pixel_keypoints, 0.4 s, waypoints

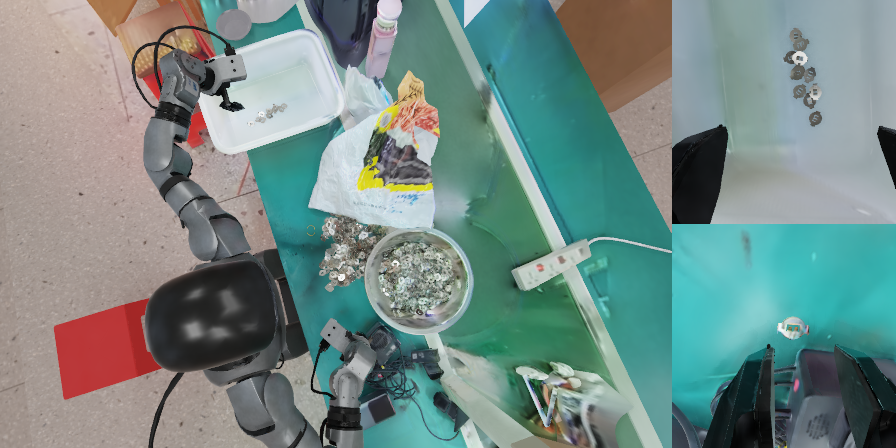R 47 301 794, 0 17 99, 58 -81 14, 32. L -248 -332 776, 36 -13 92, 26 96 4, 79. Camera 875, 0 -18 -98

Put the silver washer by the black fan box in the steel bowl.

R521692504513687503522665503 L365281500407333500396272500
